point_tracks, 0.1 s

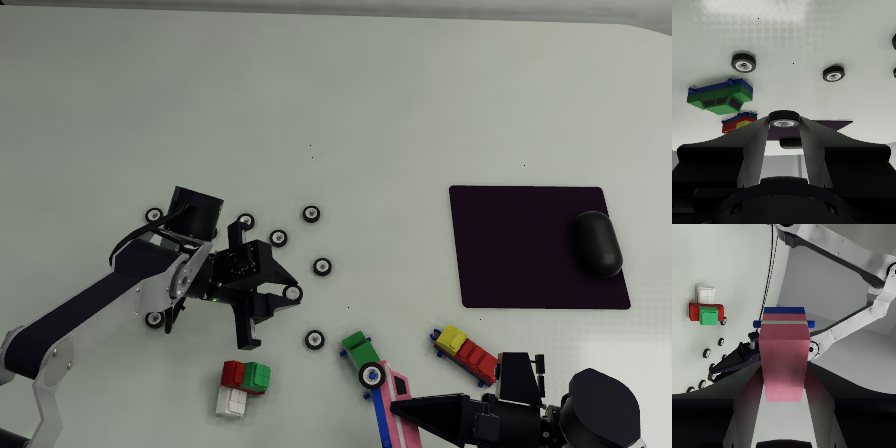R 70 193 662, -98 -13 17, -13 -23 -96, 31. L -61 92 848, 69 22 69, -15 -89 43, 27. Camera 885, 1 -46 -89
0: (519.8, 428.6, 0.643)
1: (403.2, 406.7, 0.687)
2: (401.7, 409.0, 0.638)
10: (217.7, 278.6, 0.765)
11: (288.7, 276.5, 0.859)
12: (292.8, 309.2, 0.838)

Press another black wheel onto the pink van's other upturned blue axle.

0: (519.9, 428.5, 0.642)
1: (403.0, 406.9, 0.680)
2: (402.0, 408.6, 0.645)
10: (217.9, 277.4, 0.763)
11: (289.4, 279.4, 0.854)
12: (292.4, 303.5, 0.840)
